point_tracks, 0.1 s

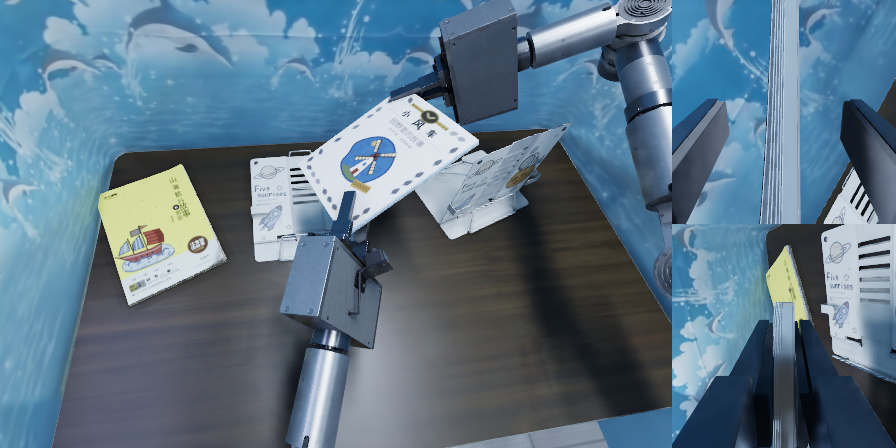R 98 -192 522, -91 22 35, 42 49 77, 5. L 27 -16 450, 20 -88 44, 42 48 77, 44. Camera 581, 7 -50 -87
0: (484.9, 67.2, 0.480)
1: (398.2, 90.7, 0.513)
2: (402.8, 103.5, 0.532)
10: (338.6, 301.5, 0.397)
11: (365.2, 223.3, 0.474)
12: (346.8, 198.5, 0.425)

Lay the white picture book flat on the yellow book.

0: (484.8, 67.3, 0.480)
1: (398.8, 92.4, 0.516)
2: (402.5, 102.4, 0.531)
10: (341.9, 290.7, 0.401)
11: (362.3, 206.5, 0.461)
12: (356.7, 198.5, 0.445)
